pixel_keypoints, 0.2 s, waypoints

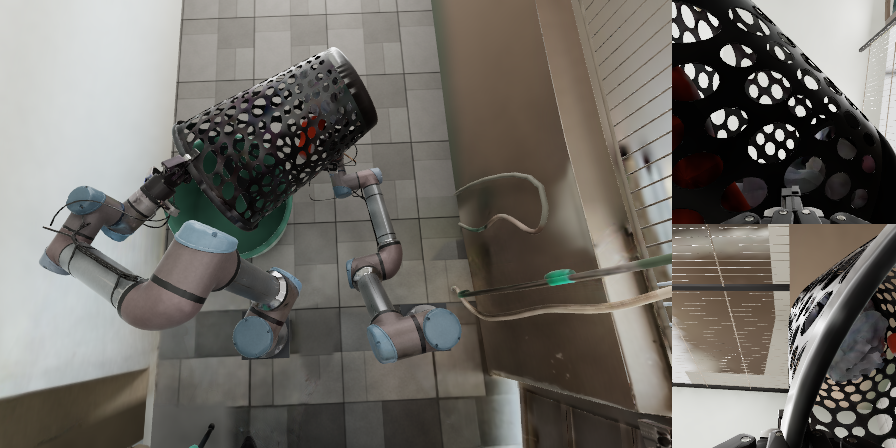R -400 -197 1061, 70 -70 8, 8 19 98, 8. L -8 -334 1392, -1 -26 -97, 100 6 -3, 0. Camera 1731, 0 -25 -97

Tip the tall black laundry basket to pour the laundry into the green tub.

R339471570356418553360420545 L490357478492329478483328480
